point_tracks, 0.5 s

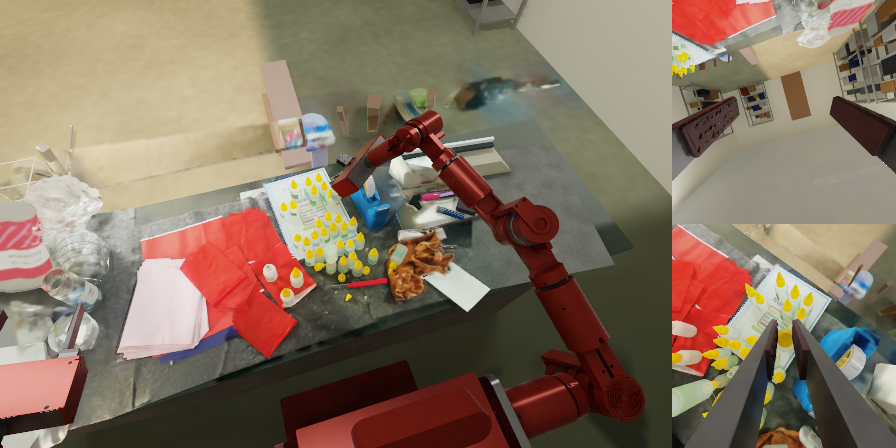R 1 -118 945, -47 17 87, 54 -72 43, 14. L -461 144 537, -27 -60 75, -95 2 -32, 94. Camera 952, 0 -51 -86
0: (359.3, 167.4, 0.841)
1: (333.0, 185.1, 0.938)
2: (339.6, 176.9, 0.953)
10: (5.5, 390.7, 0.447)
11: (-5.9, 320.5, 0.519)
12: (83.6, 312.4, 0.555)

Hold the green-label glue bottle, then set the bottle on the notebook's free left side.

0: (345.5, 178.7, 0.811)
1: (320.8, 193.9, 0.910)
2: (325.0, 188.7, 0.919)
10: (5.5, 390.7, 0.447)
11: (-6.0, 320.4, 0.519)
12: (83.5, 312.4, 0.555)
